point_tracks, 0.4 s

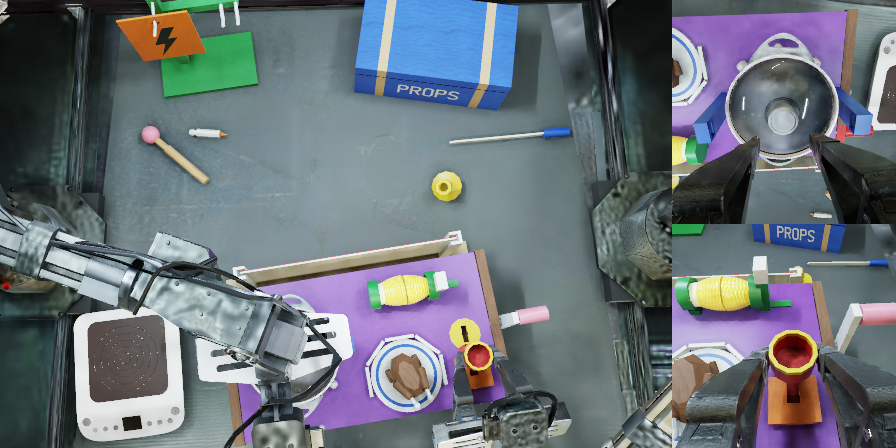R 175 164 760, -14 -78 61, 99 -16 2, 34. L -55 145 701, 3 33 95, -99 15 -2, 39. Camera 949, -1 -21 -98
0: (507.1, 455.2, 0.687)
1: (456.0, 360.5, 0.759)
2: (498.5, 353.5, 0.760)
10: (274.7, 334.8, 0.587)
11: (261.9, 355.2, 0.700)
12: (313.3, 347.0, 0.701)

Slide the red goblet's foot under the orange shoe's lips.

0: (510.4, 471.6, 0.682)
1: (471.7, 373.4, 0.756)
2: (487.6, 370.7, 0.757)
10: (274.6, 334.8, 0.587)
11: (261.6, 355.2, 0.700)
12: (313.5, 346.9, 0.702)
